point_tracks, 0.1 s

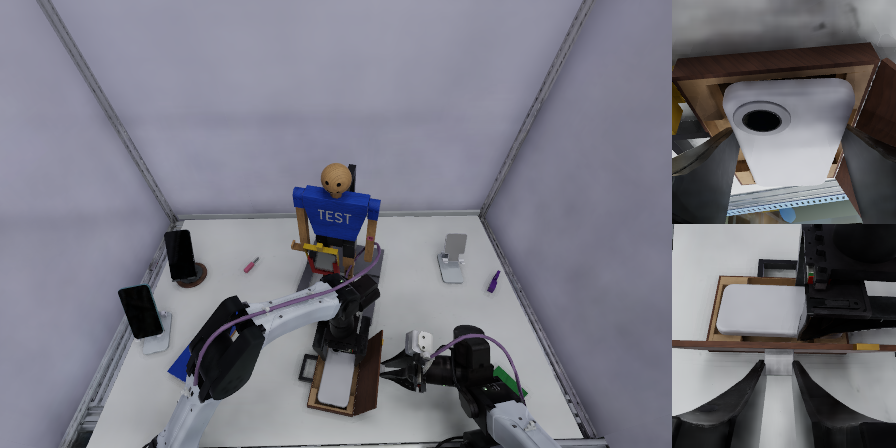R 112 327 701, -96 1 30, 20 -72 66, 20. L 13 338 793, 5 70 72, 98 12 -18, 73. Camera 836, 0 -69 -72
0: (441.7, 376.4, 0.665)
1: (384.7, 378.4, 0.687)
2: (386.3, 360.1, 0.714)
10: (339.0, 335.7, 0.707)
11: (359.1, 359.9, 0.784)
12: (323.3, 352.9, 0.801)

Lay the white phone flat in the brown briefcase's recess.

0: (441.7, 376.3, 0.665)
1: (384.8, 376.8, 0.690)
2: (386.2, 361.5, 0.712)
10: (338.5, 337.9, 0.715)
11: (359.2, 361.4, 0.795)
12: (319.2, 354.1, 0.809)
